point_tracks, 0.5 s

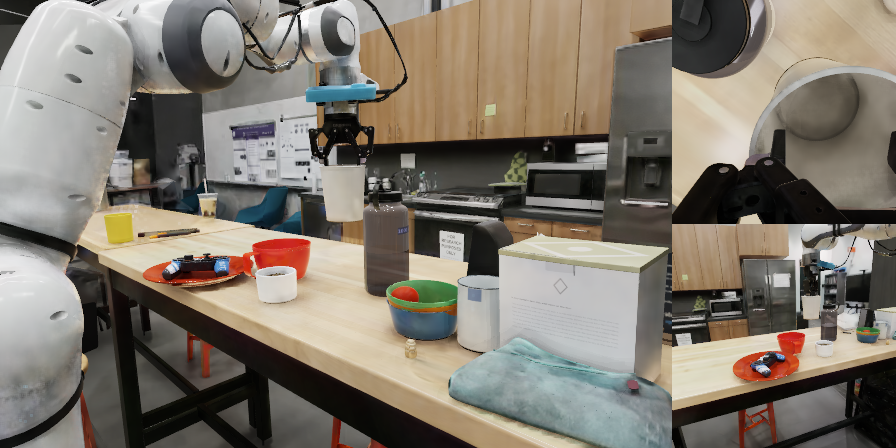R 15 -110 958, 3 99 14, -99 1 12, 65. Camera 282, -4 -99 -15
0: (341.3, 116.4, 0.941)
1: (362.6, 172.7, 0.953)
2: (323.3, 173.8, 0.963)

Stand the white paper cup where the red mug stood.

0: (332.9, 72.0, 0.885)
1: (355.2, 132.4, 0.891)
2: (314.5, 134.1, 0.914)
